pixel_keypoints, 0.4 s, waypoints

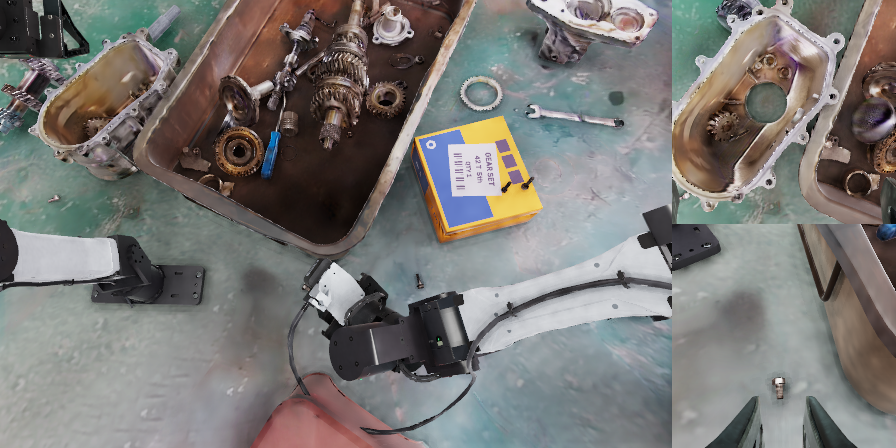R -23 106 629, -63 -24 73, 57 -79 23, 22. L -390 -239 544, 9 -13 99, 100 2 -9, 98. Camera 705, -8 -31 -95

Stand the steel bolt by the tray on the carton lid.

R542655536484622536496593532 L130182500252233500171236500
